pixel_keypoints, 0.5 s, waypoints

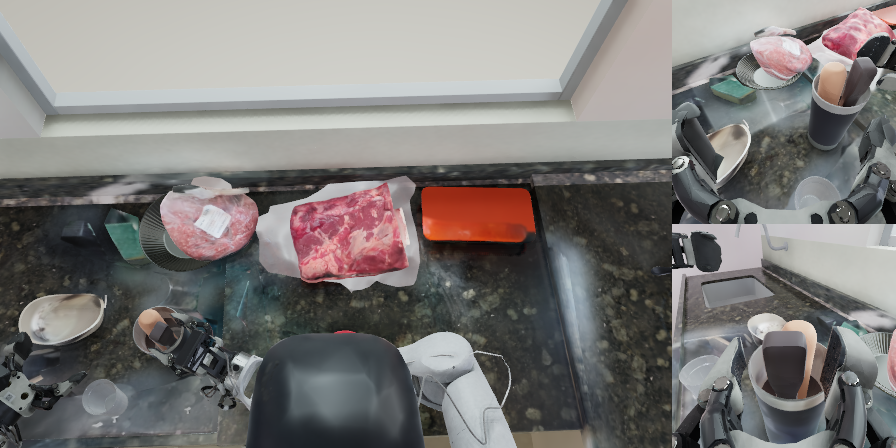R -330 207 1079, -90 -43 8, 43 -81 40, 66. L -502 231 1024, 50 -71 50, 86 45 -22, 120. Camera 1262, 0 -44 -90

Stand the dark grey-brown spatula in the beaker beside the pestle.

R410703438339697445362632447 L172777500255721499195661501
